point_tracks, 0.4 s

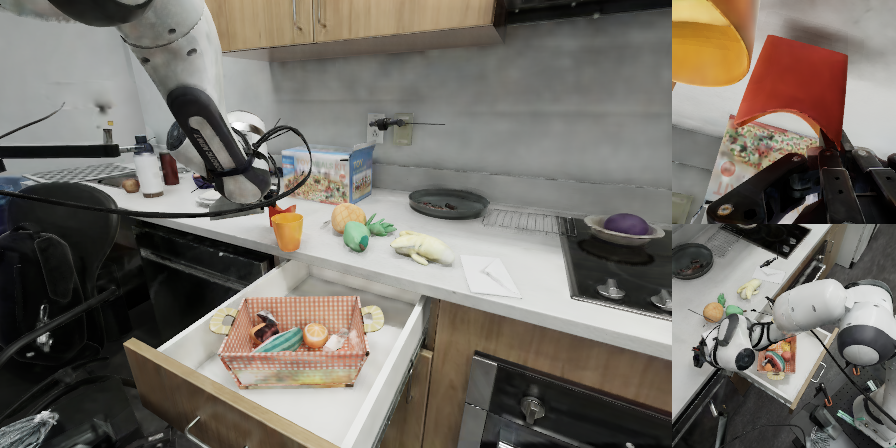R -179 -59 908, 32 31 89, -95 11 30, 6. Camera 556, -1 -93 -36
0: (246.5, 184.7, 0.801)
1: (275.4, 202.0, 0.904)
2: (267.0, 203.3, 0.912)

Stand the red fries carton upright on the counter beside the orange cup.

0: (243.4, 189.8, 0.806)
1: (272.3, 205.7, 0.910)
2: (266.0, 206.6, 0.917)
